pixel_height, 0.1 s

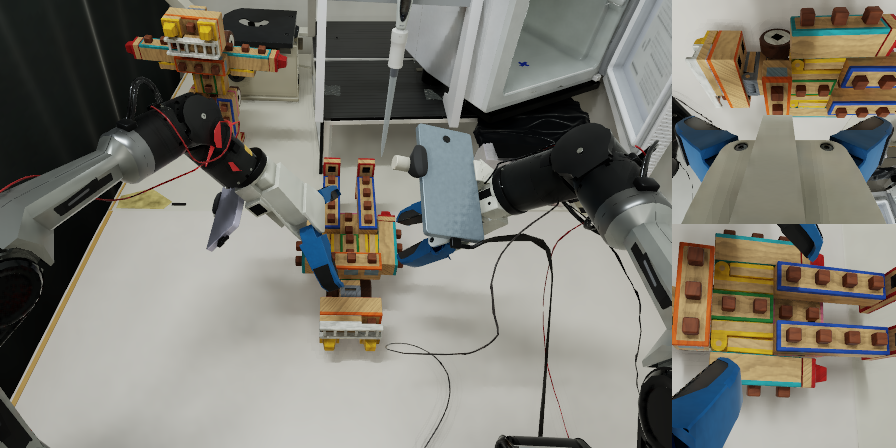R 127 525 439, -54 79 29, 3 -33 94, 46. L 29 552 448, 57 82 3, -1 -3 100, 52. Camera 705, 4 75 66, 100 -5 0

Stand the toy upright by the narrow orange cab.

R405238179500500500501 L337247146496501500501
